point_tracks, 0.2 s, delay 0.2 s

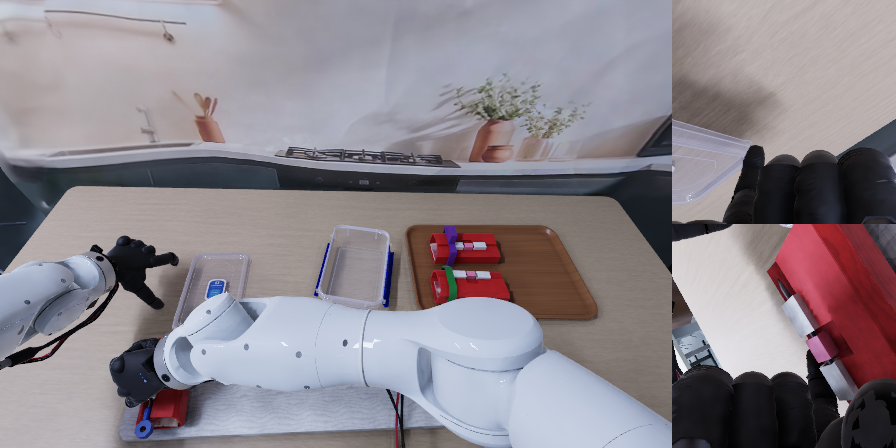R -300 262 635, 0 49 87, 99 -10 5, 67, tips -21 -114 209, -17 -196 199, -10 -146 111, 0 -145 100, 18 -139 91. L -402 128 794, 26 64 72, 2 -75 66, 86, tips -21 91 211, -12 200 208, -2 137 116, 12 137 103, 26 136 94. Camera 698, 0 -69 -72
0: (131.5, 362.7, 0.530)
1: (140.0, 376.4, 0.633)
2: (190.3, 370.5, 0.637)
3: (-0.021, -0.114, 0.209)
4: (-0.017, -0.196, 0.199)
5: (-0.010, -0.146, 0.111)
6: (0.000, -0.145, 0.100)
7: (0.018, -0.139, 0.091)
10: (114.3, 250.2, 0.707)
11: (161.0, 262.6, 0.829)
12: (143.9, 304.2, 0.759)
13: (-0.021, 0.091, 0.211)
14: (-0.012, 0.200, 0.208)
15: (-0.002, 0.137, 0.116)
16: (0.012, 0.137, 0.103)
17: (0.026, 0.136, 0.094)

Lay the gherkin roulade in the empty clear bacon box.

0: (125.4, 354.1, 0.515)
1: (138.4, 368.8, 0.618)
2: (182.3, 363.9, 0.622)
4: (-0.017, -0.197, 0.199)
10: (114.4, 250.2, 0.707)
11: (161.2, 262.2, 0.830)
12: (143.7, 304.7, 0.758)
13: (-0.020, 0.092, 0.211)
14: (-0.011, 0.199, 0.208)
